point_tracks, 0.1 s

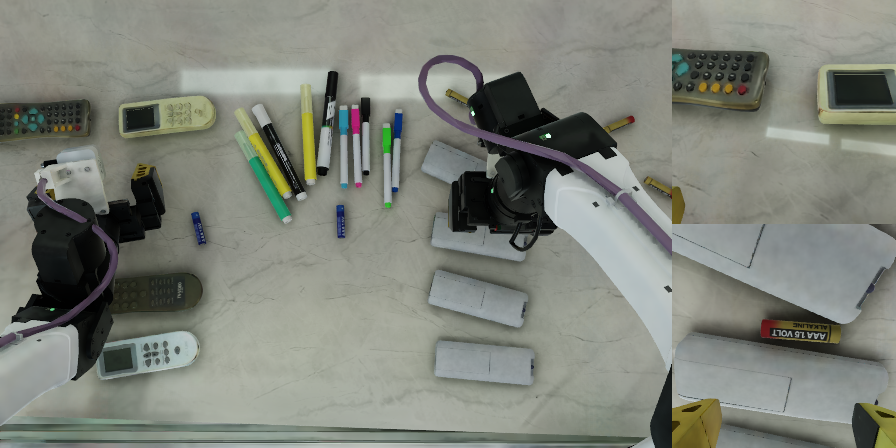R 191 -8 805, -1 20 98, 100 2 0, 58. L -297 -57 828, -16 -71 69, 98 -17 6, 93. Camera 847, -1 -20 -98
0: (518.8, 192.7, 0.687)
1: (459.9, 216.7, 0.804)
2: (523.0, 217.8, 0.805)
10: (92.2, 248.6, 0.746)
11: (146.0, 171.5, 0.832)
12: (56.2, 186.1, 0.825)

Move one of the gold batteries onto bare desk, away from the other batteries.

0: (517.2, 187.4, 0.700)
1: (461.3, 210.8, 0.819)
2: (524.5, 215.2, 0.816)
10: (92.2, 248.6, 0.746)
11: (145.9, 171.4, 0.832)
12: (56.1, 186.0, 0.825)
